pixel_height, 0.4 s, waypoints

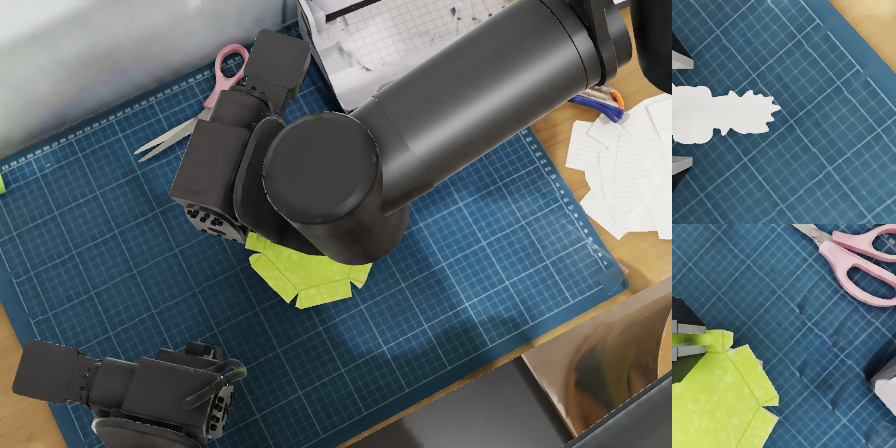R -78 747 172, 0 100 0, 95 0 -30, 9. L -137 800 -2, 0 100 0, 21 0 98, 65. Camera 836, 0 98 22, 100 0 0

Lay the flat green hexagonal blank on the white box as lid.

R258222082500500500491 L200399037
